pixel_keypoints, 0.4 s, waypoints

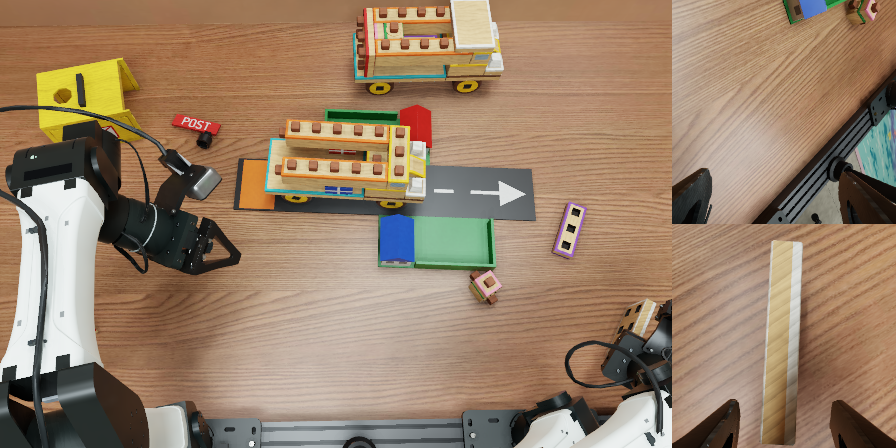R 438 187 828, 27 -11 96, 87 45 -19, 46. L -153 35 731, 65 28 71, 70 16 -70, 65. Camera 908, 1 -34 -94

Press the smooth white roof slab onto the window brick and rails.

R812732524772671519810703522 L300502500402551498365532502
